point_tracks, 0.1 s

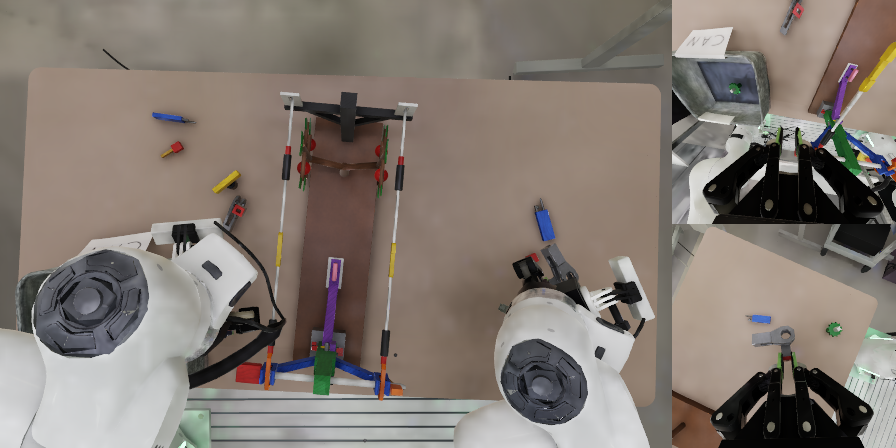R 320 101 699, 42 -10 90, 43 90 -10, 17. L -159 141 614, -1 26 97, 99 -10 4, 23. Camera 852, -2 -2 -100
0: (542.7, 311.3, 0.591)
1: (537.8, 278.9, 0.701)
2: (549.2, 300.6, 0.697)
10: (193.1, 323.5, 0.498)
11: (234.9, 326.1, 0.615)
12: (202.7, 329.5, 0.613)

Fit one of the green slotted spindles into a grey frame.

0: (535.7, 308.6, 0.574)
1: (532.4, 281.7, 0.684)
2: (538.6, 293.9, 0.682)
10: (174.8, 323.8, 0.511)
11: (220.2, 324.7, 0.628)
12: (188.8, 330.2, 0.626)
